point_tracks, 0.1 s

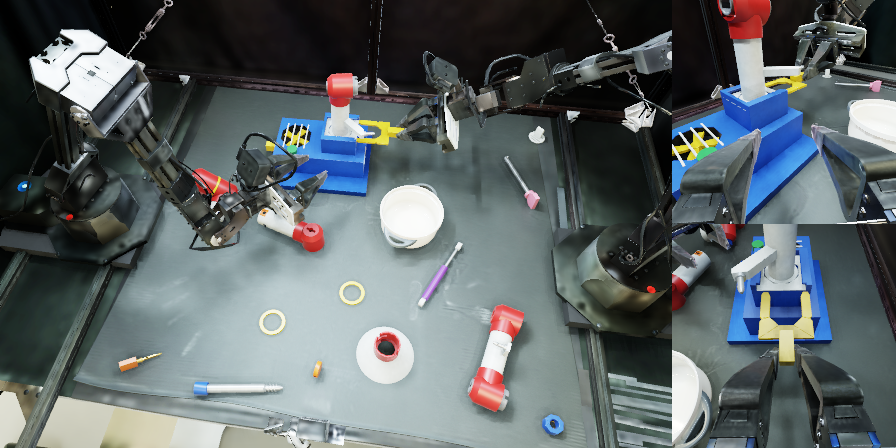R 128 -182 916, -85 19 49, 12 -84 53, 13. L -43 -105 874, 76 -54 35, 64 62 -44, 48. Camera 777, -2 -54 -84
0: (462.2, 112.0, 0.856)
1: (401.4, 137.0, 0.907)
2: (402.2, 124.5, 0.924)
10: (259.8, 201.3, 0.831)
11: (324.2, 178.1, 0.859)
12: (301.6, 157.4, 0.889)

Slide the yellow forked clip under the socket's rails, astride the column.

0: (449.8, 110.8, 0.853)
1: (389.2, 133.6, 0.904)
2: (389.7, 125.9, 0.915)
10: (259.8, 201.2, 0.831)
11: (324.4, 178.2, 0.859)
12: (301.7, 157.4, 0.889)
